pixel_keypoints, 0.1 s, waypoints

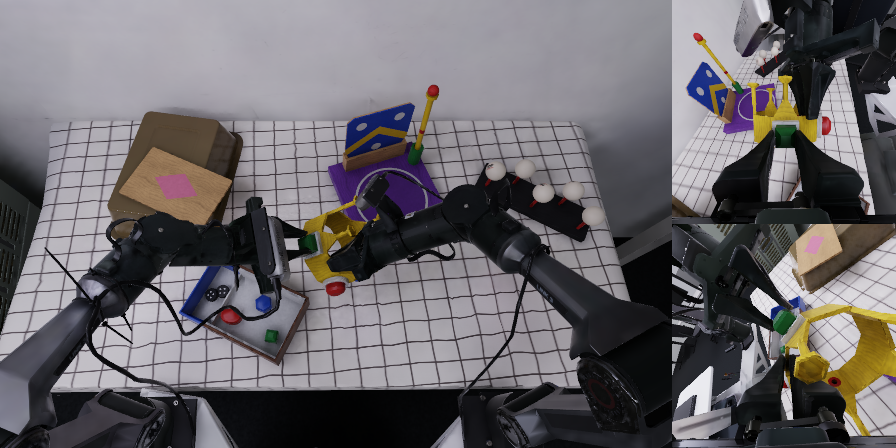R 2 59 687, -79 34 51, 34 -45 82, 5. L -55 31 677, 77 3 64, 20 94 -28, 25. Camera 850, 1 -41 -91

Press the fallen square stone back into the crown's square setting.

R566519500499560503504550497 L398530510469545512465518506
